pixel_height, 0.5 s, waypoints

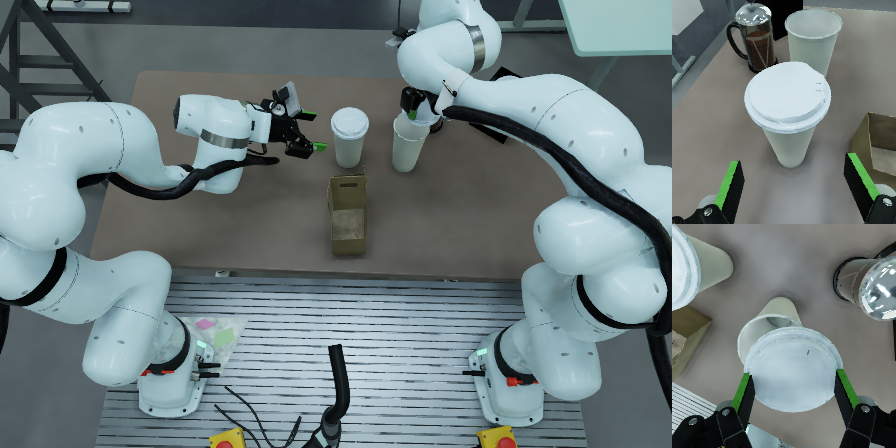R 205 943 749, 0 100 0, 78 0 62, 74. L -36 1008 726, 83 51 23, 27 0 -96, 89. Camera 1164, 0 90 43, 100 0 0

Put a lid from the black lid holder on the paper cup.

R417109224501492500490 L320132155500500500499
